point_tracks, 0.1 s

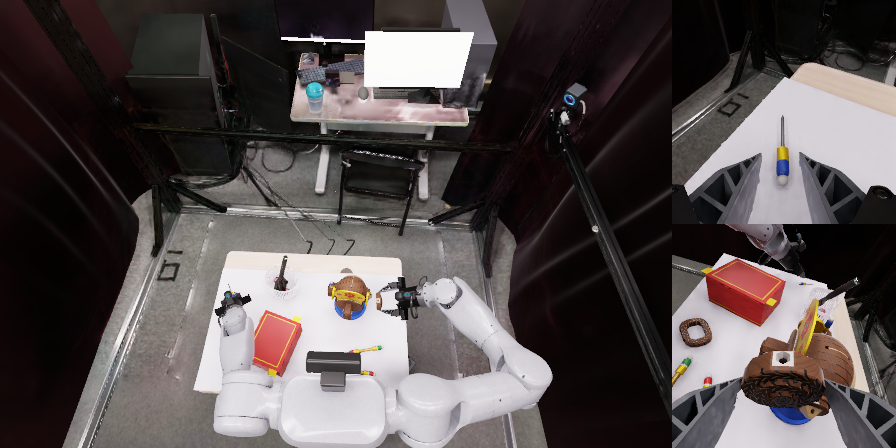R 155 267 1291, -79 21 58, -2 -95 32, 58. L -429 298 1535, -35 -25 90, 89 -38 24, 28. Camera 1518, -1 -54 -84
0: (412.3, 297.8, 1.222)
1: (381.6, 312.6, 1.279)
2: (380.2, 289.9, 1.304)
10: (234.9, 309.8, 1.427)
11: (237.2, 293.9, 1.541)
12: (226.1, 298.8, 1.530)

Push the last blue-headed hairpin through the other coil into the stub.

0: (413.8, 296.5, 1.232)
1: (382.6, 305.0, 1.295)
2: (382.3, 294.5, 1.307)
10: (234.9, 309.8, 1.427)
11: (237.2, 293.9, 1.541)
12: (226.2, 298.8, 1.530)
